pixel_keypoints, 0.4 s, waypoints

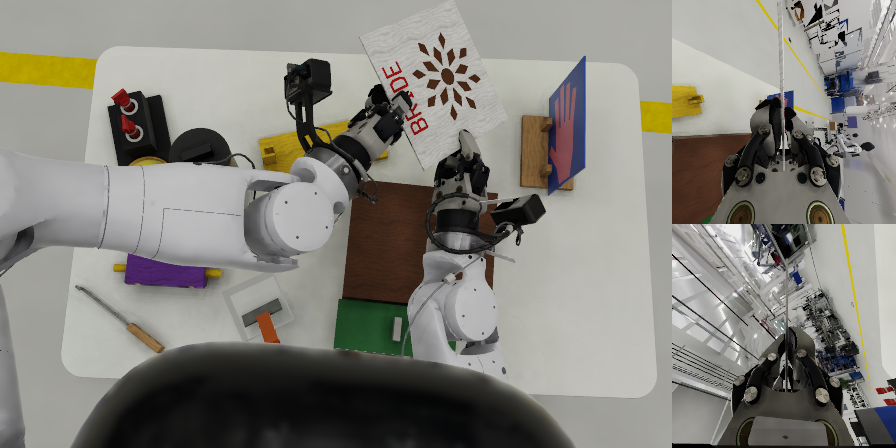R 176 -120 887, 11 -96 24, -53 15 84, 3. L 85 -160 837, 58 -66 48, 52 -15 -84, 3. Camera 1092, 0 -20 -98

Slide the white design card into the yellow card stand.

R621495501640363486613378516 L511400500568313502559320498
